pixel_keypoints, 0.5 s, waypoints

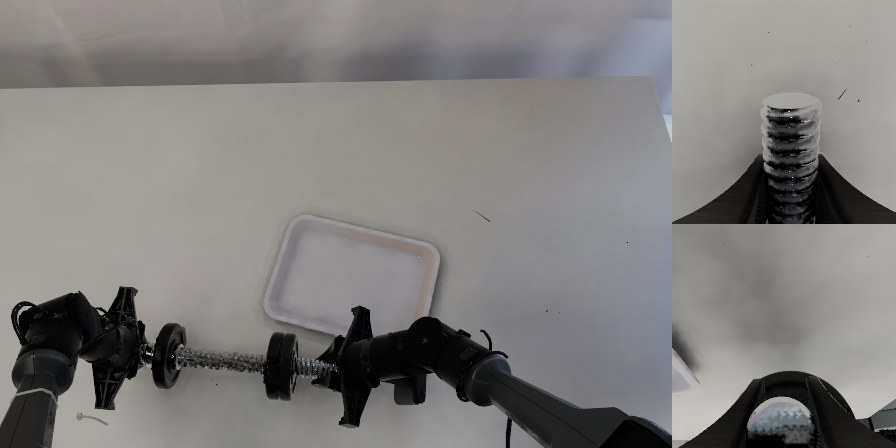R -17 215 882, -63 33 71, -12 86 -50, 24. L -295 189 896, 5 32 95, 9 -95 31, 25. Camera 953, -2 -45 -89

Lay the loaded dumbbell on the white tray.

R551678446488686441487707455 L261640456295639461293660471
